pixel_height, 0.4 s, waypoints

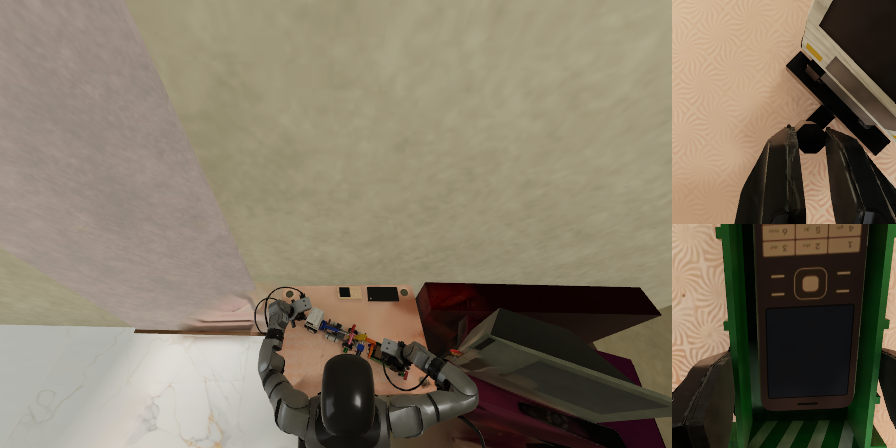R 251 1112 254, -23 97 10, 41 0 91, 64. L -113 1100 414, 46 87 18, 35 1 -94, 13. Camera 1145, 2 77 64, 100 -2 0

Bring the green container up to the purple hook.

R394359034500500500515 L303316045500500500487
